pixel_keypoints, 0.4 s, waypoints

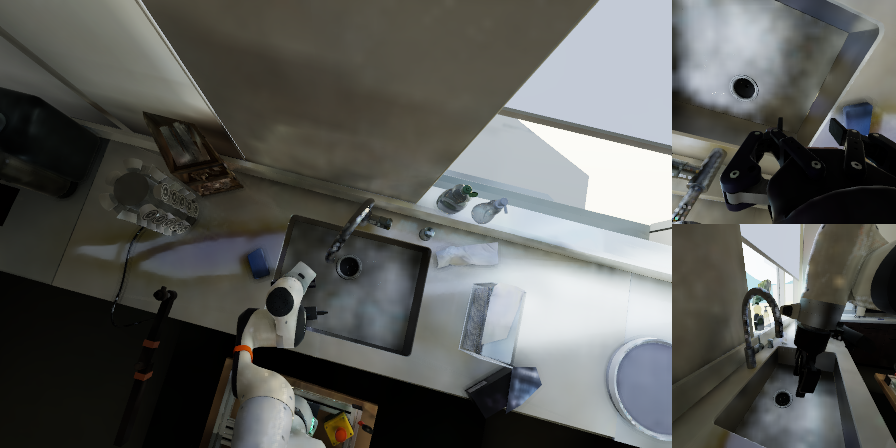R -135 192 1220, 0 0 100, -100 6 0, 71. Camera 1356, 0 -19 -98

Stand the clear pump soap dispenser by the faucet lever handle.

R508610449522606451500592456
